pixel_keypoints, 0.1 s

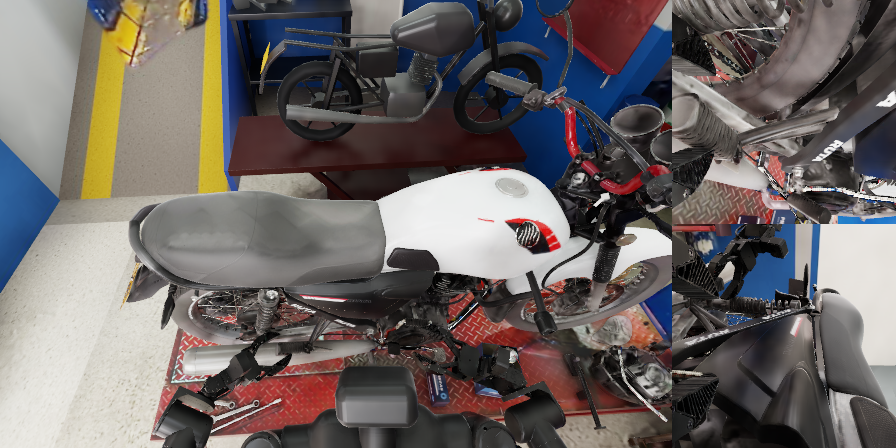R 229 328 911, -91 -35 21, 41 -71 57, 70. L -168 384 1029, 69 -22 69, 58 75 -33, 65. Camera 1482, -1 -63 -78

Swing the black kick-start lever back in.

R624685526579677530587639523 L414711500453698502441666499
